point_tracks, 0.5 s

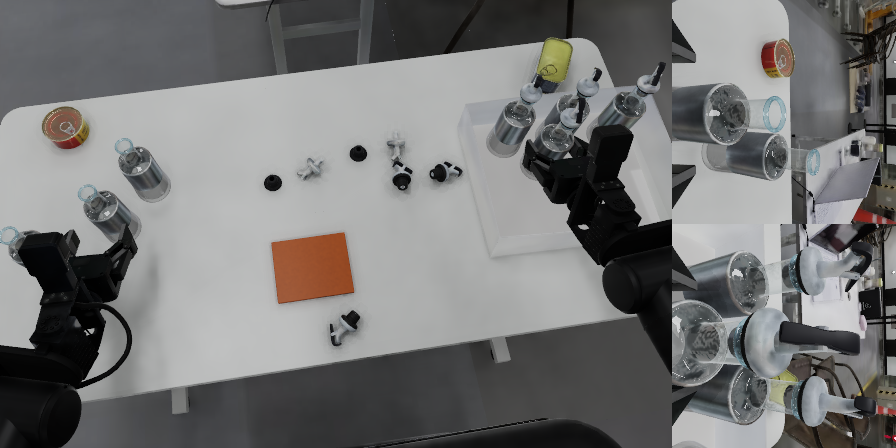R 367 -136 912, -12 -68 73, 99 -12 6, 68. L -371 16 835, -11 -67 73, 99 -11 5, 75. Camera 879, 0 -37 -93
0: (581.0, 189.0, 0.825)
1: (524.4, 147.9, 0.910)
2: (573.8, 142.3, 0.914)
10: (82.8, 292.1, 0.747)
11: (131.1, 230.4, 0.838)
12: (70.1, 237.4, 0.833)

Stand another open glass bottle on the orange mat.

0: (582.5, 217.6, 0.761)
1: (511.7, 176.7, 0.841)
2: (562.1, 161.9, 0.851)
10: (90.4, 263.1, 0.783)
11: (136.0, 206.6, 0.873)
12: (77.2, 213.4, 0.868)
